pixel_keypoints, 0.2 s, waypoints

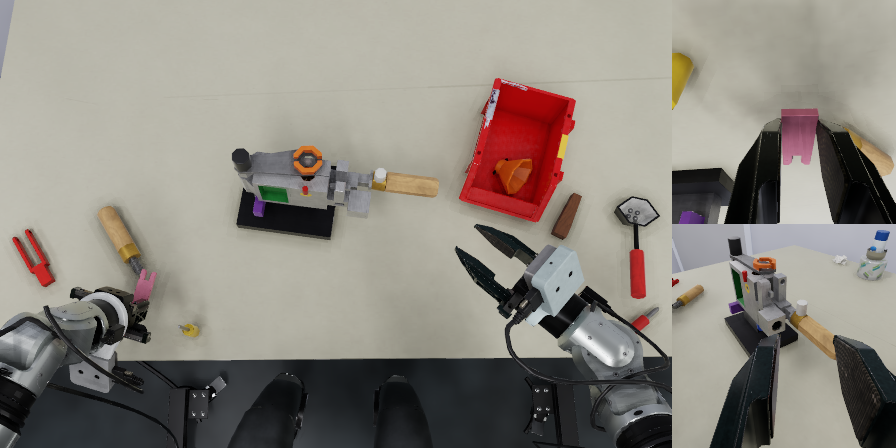R 152 21 655, -73 -62 29, 68 -71 19, 31. L -261 105 776, 8 -5 100, -96 -27 7, 19. Camera 823, 0 -26 -97

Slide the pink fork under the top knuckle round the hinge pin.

R727636500623551501650506499 L276618485310592487330599487
